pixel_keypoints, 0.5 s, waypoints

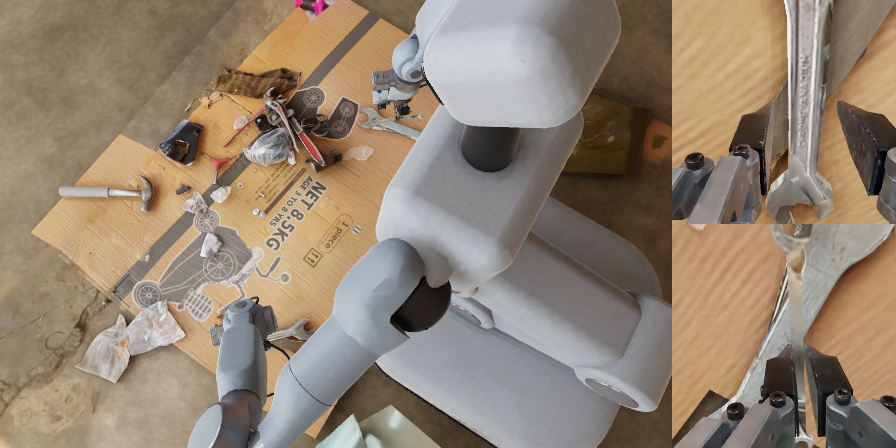R 181 -315 1542, 0 27 96, -12 -96 27, 8. L -188 295 1367, 0 29 96, -24 -93 29, 37. Camera 1450, 0 -28 -96

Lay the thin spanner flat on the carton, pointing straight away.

R566311496562346496560337495 L422661500427654499431682501
